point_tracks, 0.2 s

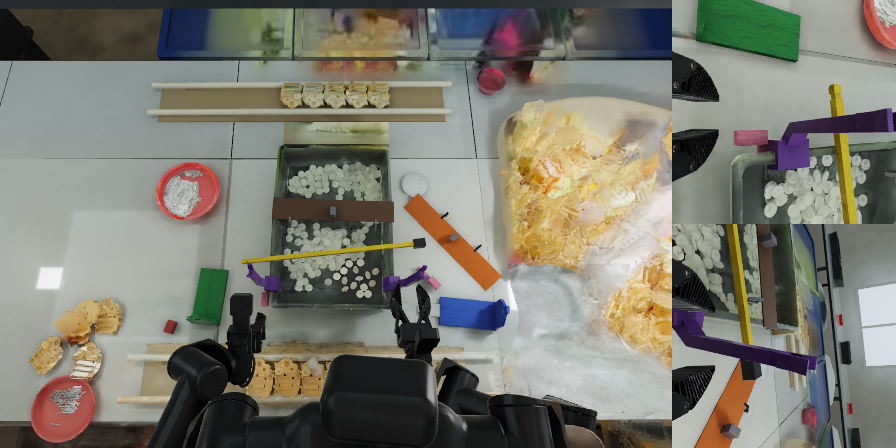R 194 175 1274, -3 -81 58, 99 3 10, 48. L -224 251 1263, -5 -18 98, 100 1 5, 25. Camera 1389, 0 -35 -94
0: (413.7, 331.5, 1.204)
1: (395.7, 289.0, 1.270)
2: (420.5, 289.6, 1.277)
10: (245.7, 336.8, 1.145)
11: (260.5, 318.3, 1.264)
12: (243.5, 318.2, 1.262)

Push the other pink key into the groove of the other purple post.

0: (421.2, 338.6, 1.197)
1: (400.3, 297.3, 1.268)
2: (425.7, 296.4, 1.274)
10: (245.8, 336.9, 1.145)
11: (260.6, 318.3, 1.264)
12: (243.5, 318.3, 1.262)
